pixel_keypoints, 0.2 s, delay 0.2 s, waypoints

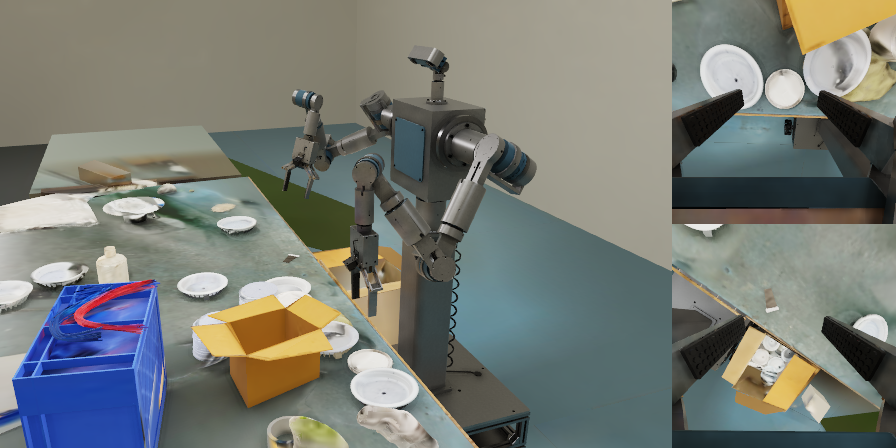R -154 -107 2266, -24 95 20, -82 -31 48, 93. L 71 215 1541, 1 94 34, -37 -32 87, 92. Camera 908, 0 -94 -34

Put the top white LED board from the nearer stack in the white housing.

R465417489469469483446461485 L528561499
